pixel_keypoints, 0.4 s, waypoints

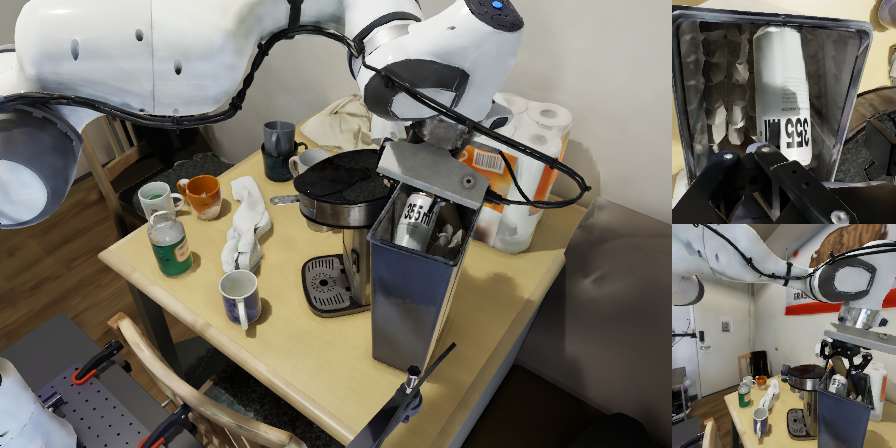R 118 -39 838, -14 53 83, -92 -37 9, 64. Camera 936, 0 -74 -68

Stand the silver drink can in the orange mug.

R621379495624469497571440495
